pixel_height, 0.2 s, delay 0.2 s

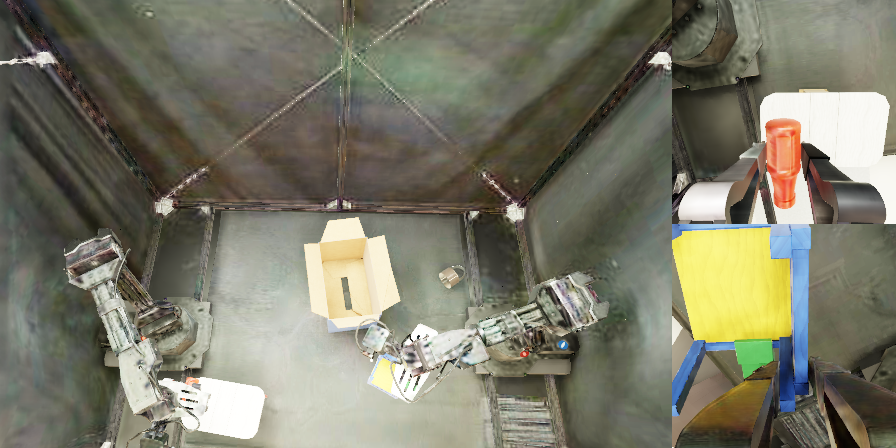R 177 960 114, 2 100 1, 45 -2 89, 13. L -321 1021 73, 1 99 12, 99 1 -17, 27. Camera 1239, 1 90 44, 100 -1 0

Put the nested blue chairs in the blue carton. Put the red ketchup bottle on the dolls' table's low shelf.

R403347335499482502487 L190392219499500500473
